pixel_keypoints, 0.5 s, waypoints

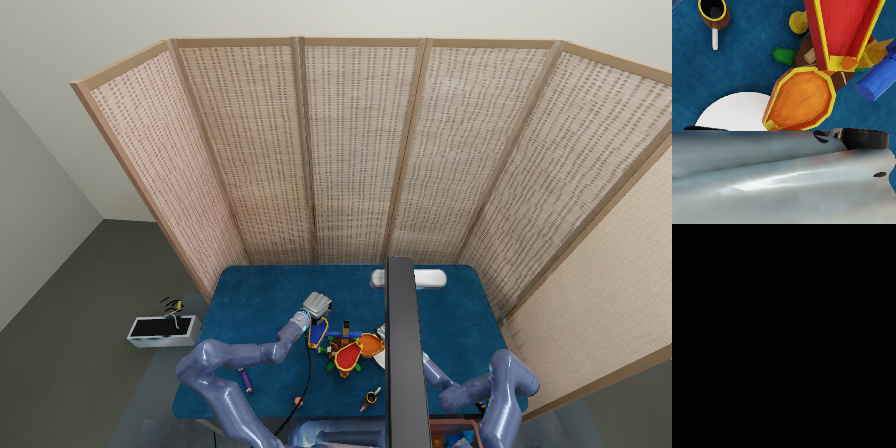R 183 443 1103, -24 61 76, -73 -63 27, 15, tips -31 88 127, -30 126 130, -28 83 92, -42 84 79, -72 97 93. L -48 359 1098, 25 77 59, 52 -62 59, 5, tips 15 89 119, 12 118 120, 15 85 84, 29 85 71, 58 99 87. Camera 1302, 0 -70 -72

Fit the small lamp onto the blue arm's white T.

R560658500552680499543666501t500501499i500500500 L481616504491642501490647507t500500500i500500500l500500500
